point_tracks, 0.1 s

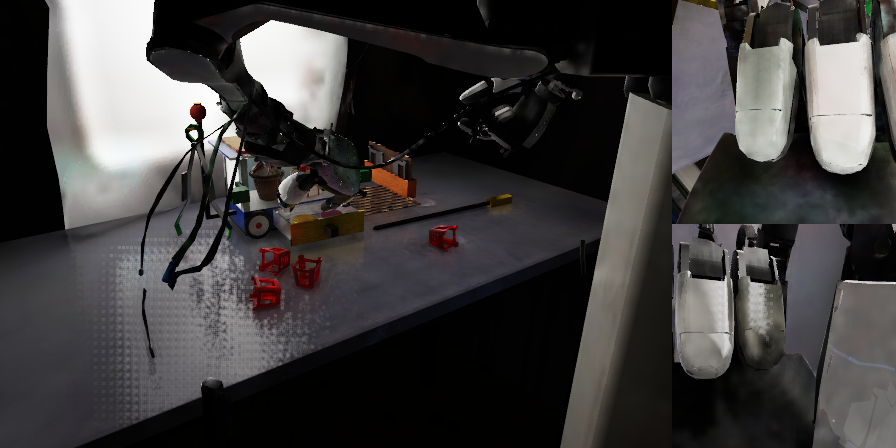R 237 -206 1012, -79 -22 57, 0 -93 -37, 27, tips 41 96 68, 43 43 73, 27 74 5, 41 73 -7, 56 69 -19. L -50 -34 968, -23 85 47, 89 -1 45, 56, tips 32 -114 76, 36 -33 80, 19 -74 13, 33 -75 -3, 47 -74 -14. Camera 412, 0 -92 -38
0: (531.3, 118.9, 0.944)
1: (464.9, 123.9, 1.020)
2: (467.1, 98.2, 1.003)
3: (0.041, 0.096, 0.068)
4: (0.043, 0.043, 0.073)
5: (0.027, 0.074, 0.005)
6: (0.041, 0.073, -0.007)
7: (0.056, 0.069, -0.019)
10: (322.6, 141.5, 0.912)
11: (326.9, 204.9, 0.985)
12: (287.1, 204.6, 0.951)
13: (0.032, -0.114, 0.076)
14: (0.036, -0.033, 0.080)
15: (0.019, -0.074, 0.013)
16: (0.033, -0.075, -0.003)
17: (0.047, -0.074, -0.014)

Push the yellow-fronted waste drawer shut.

0: (531.3, 118.9, 0.944)
1: (465.0, 123.0, 1.020)
2: (467.0, 99.3, 1.004)
3: (0.041, 0.097, 0.068)
10: (326.7, 133.3, 0.875)
11: (331.1, 196.5, 0.956)
12: (292.0, 197.0, 0.926)
13: (0.032, -0.113, 0.076)
